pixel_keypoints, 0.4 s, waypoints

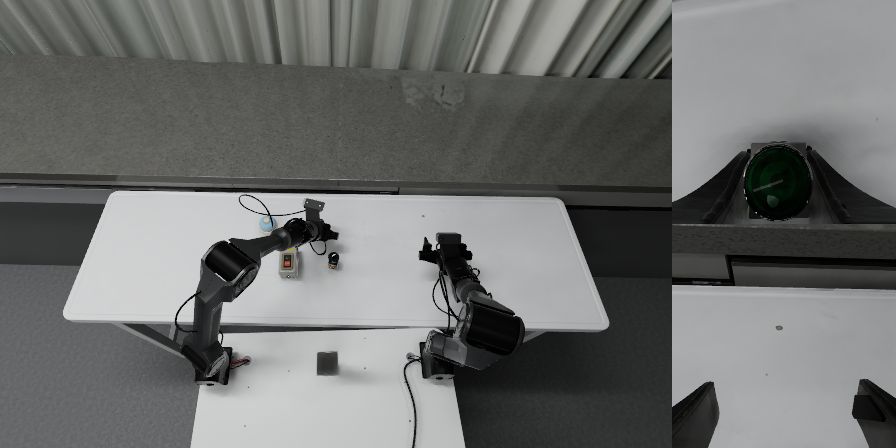R 304 50 1046, 0 -52 85, 100 0 0, 69. L -47 15 1143, 22 -6 97, 95 24 -20, 29. Camera 1029, 0 -51 -86

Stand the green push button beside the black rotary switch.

R613563500585525500618525500 L484506471501506474492500473
